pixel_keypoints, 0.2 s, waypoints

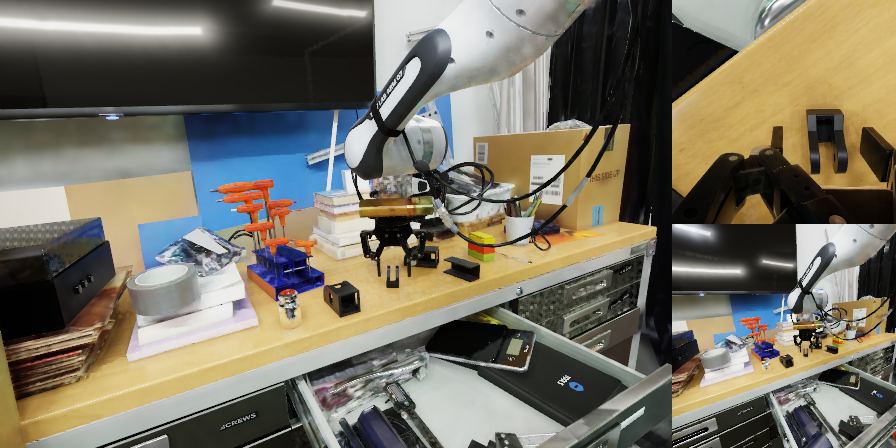R 129 107 721, 8 97 21, -98 3 21, 57. Camera 652, -7 -97 -23

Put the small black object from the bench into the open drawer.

R555500509564578517547578506
